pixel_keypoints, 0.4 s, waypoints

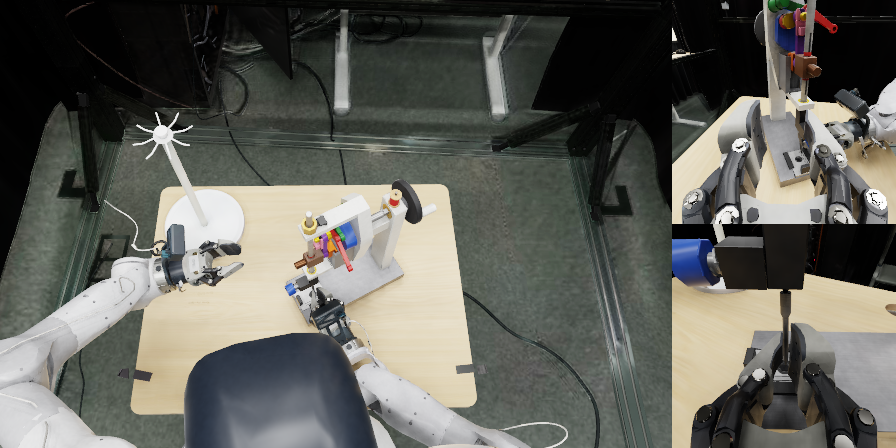R -50 161 1236, -48 -78 39, 88 -43 22, 4. L -205 67 1089, 96 -25 -9, 18 87 -46, 35. Camera 1255, 2 -44 -90

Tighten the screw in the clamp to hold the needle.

R504666500476603501483598499 L360596498417581517411554533
